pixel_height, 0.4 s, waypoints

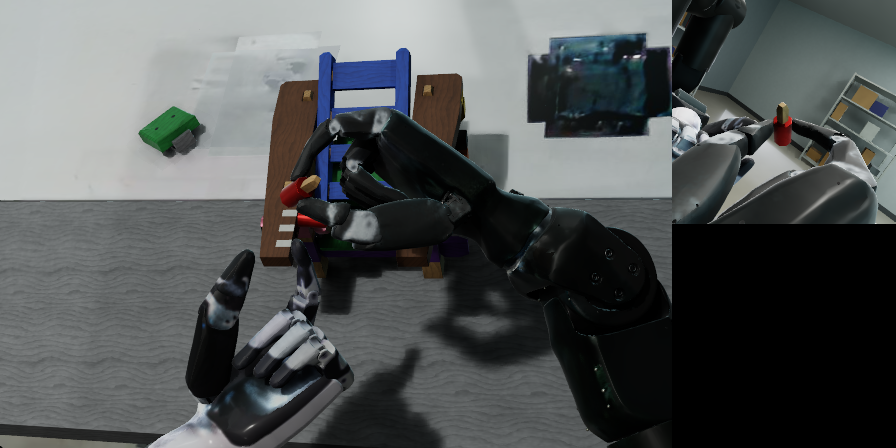R -113 456 398, -91 -22 -35, -19 -52 83, 13, tips 3 92 172, 5 130 183, -7 91 119, -28 92 121, -46 95 119. L -142 497 376, 12 -76 63, 72 51 48, 33, tips 14 101 164, 16 158 170, 22 103 108, 41 105 108, 58 110 105. Camera 720, -15 77 62, 98 19 0

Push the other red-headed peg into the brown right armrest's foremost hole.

R284199261500500501487t500500500m500500500 L272257224501501501498t500500500i500500500
